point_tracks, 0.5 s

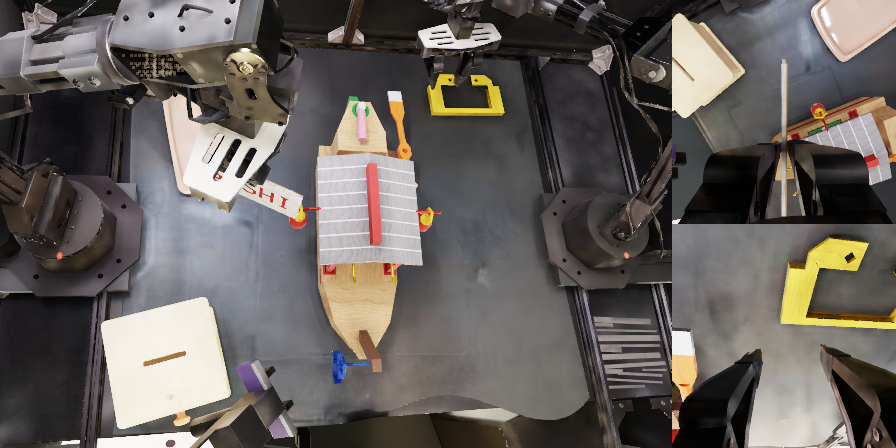R 212 -277 967, -10 52 85, 96 -18 22, 46. L -89 -52 525, -18 31 93, 37 -86 36, 3. Camera 861, 18 -31 -93
0: (464.5, 28.8, 0.866)
1: (429.5, 83.5, 0.960)
2: (460.2, 79.6, 0.975)
10: (255.9, 117.1, 0.413)
11: (256.8, 166.1, 0.529)
12: (247.4, 184.2, 0.521)

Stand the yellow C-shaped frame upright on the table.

0: (472.1, 18.9, 0.876)
1: (433.5, 72.9, 0.968)
2: (465.3, 73.7, 0.981)
10: (256.3, 116.3, 0.415)
11: (255.6, 165.6, 0.531)
12: (247.7, 181.2, 0.524)
